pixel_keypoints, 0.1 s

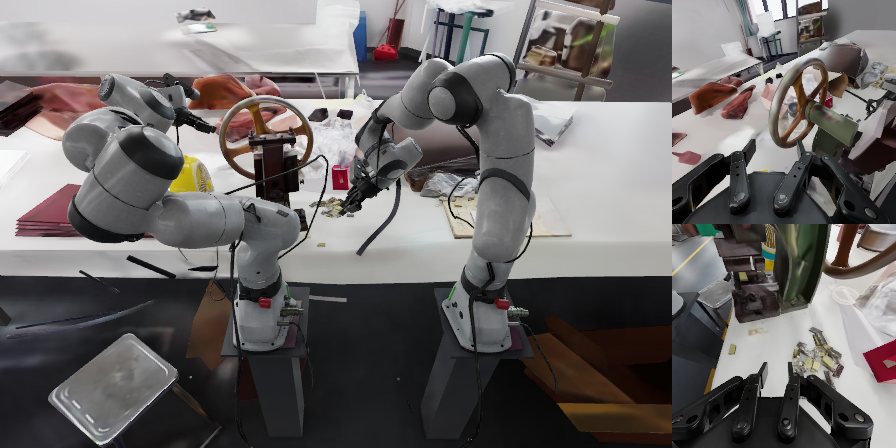R 25 -56 1419, -65 53 55, 7 -67 74, 36. L -417 -319 1266, 39 2 92, 78 52 -34, 69. Camera 966, 0 -75 -66

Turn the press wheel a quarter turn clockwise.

R536441516513479512513463518 L343335514382358508364334511
